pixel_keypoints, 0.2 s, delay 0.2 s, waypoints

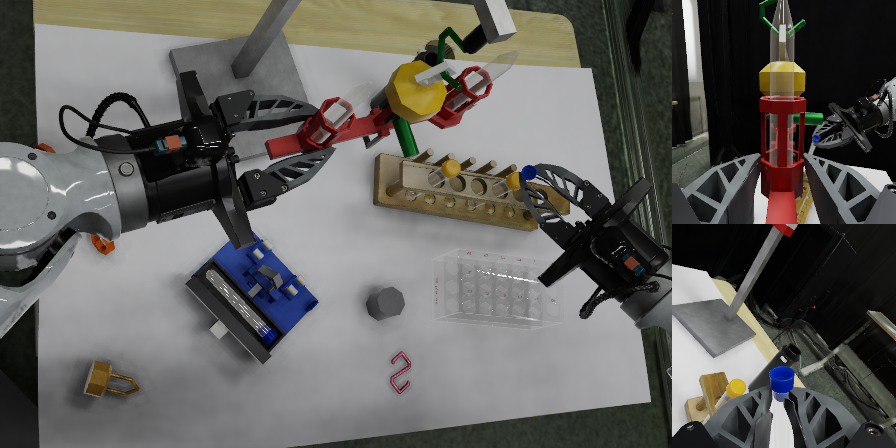R 216 -49 896, -65 -69 31, 68 -71 -15, 12. L -20 -76 706, 87 -26 43, 34 93 -11, 29. Camera 924, 37 -24 -90

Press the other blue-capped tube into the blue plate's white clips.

R756543484645506502648481497 L346418500482385503474352498
